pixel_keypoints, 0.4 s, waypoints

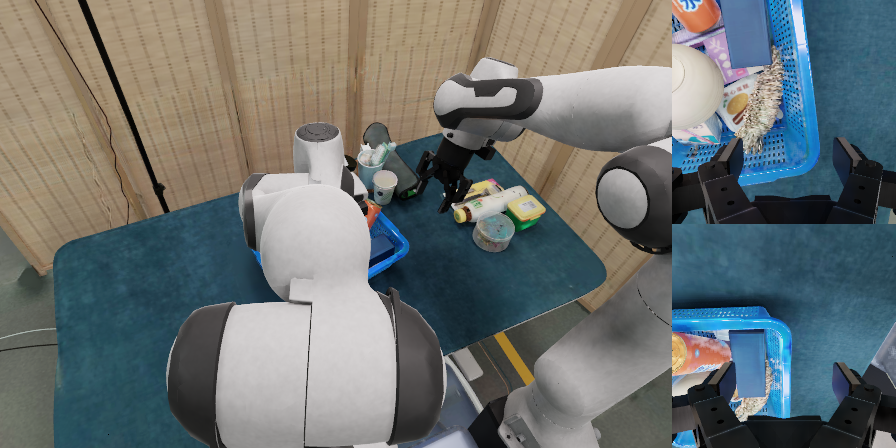R 225 -58 1067, -30 79 53, 55 60 -58, 70. L -27 61 981, 1 64 77, 43 69 -58, 64. Camera 1035, 0 -63 -77

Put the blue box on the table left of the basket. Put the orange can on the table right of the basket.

R570374647533423600562449614 L525461608534531602513493597
